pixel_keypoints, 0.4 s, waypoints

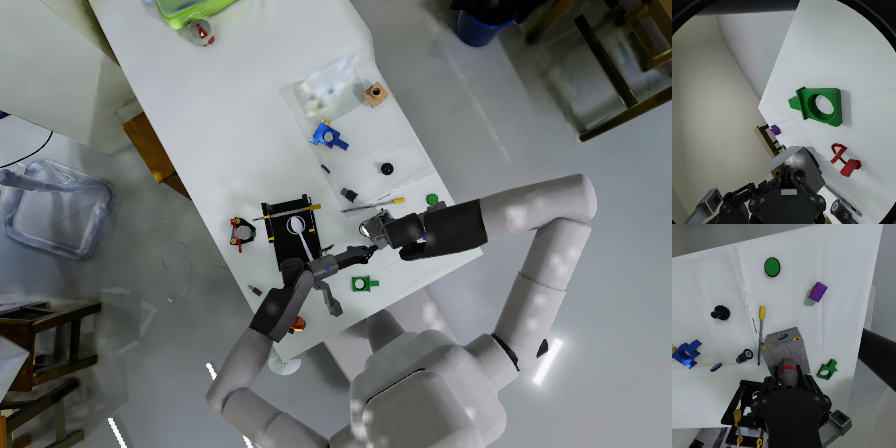R 136 16 1189, -7 1 100, 34 94 1, 30. L 109 70 1239, 84 -29 46, -52 -24 82, 0. Camera 1318, -1 -5 -100

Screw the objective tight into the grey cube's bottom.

R558510502549504502548514502 L503557500535534503541539497
